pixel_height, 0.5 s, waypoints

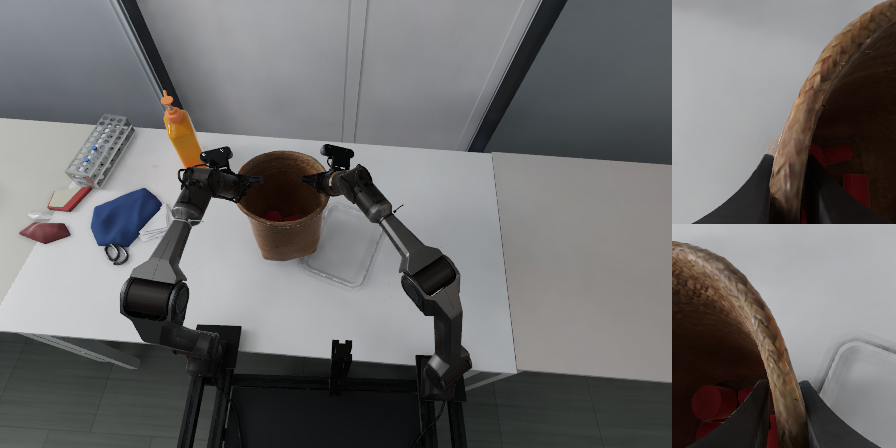R -10 834 604, -30 79 54, 95 31 7, 16. L -235 828 581, 12 85 52, 97 -21 11, 18. Camera 1073, 2 87 50, 100 -2 0

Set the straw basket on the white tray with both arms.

R380201264508557499484 L299173263506555495482
